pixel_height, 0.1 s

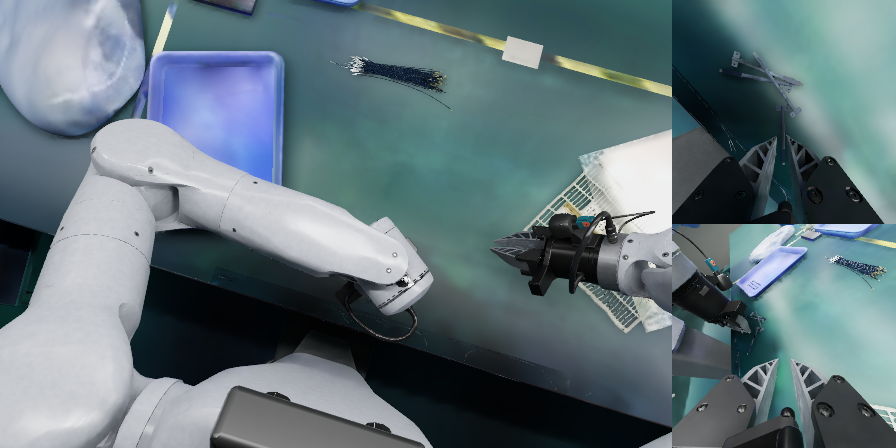R 253 736 78, -68 71 21, 59 35 73, 14. L 66 815 34, 0 100 -1, 79 0 61, 12. Camera 855, 0 99 15, 100 0 0

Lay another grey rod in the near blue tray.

R499246119500500500499 L375278038500500500501
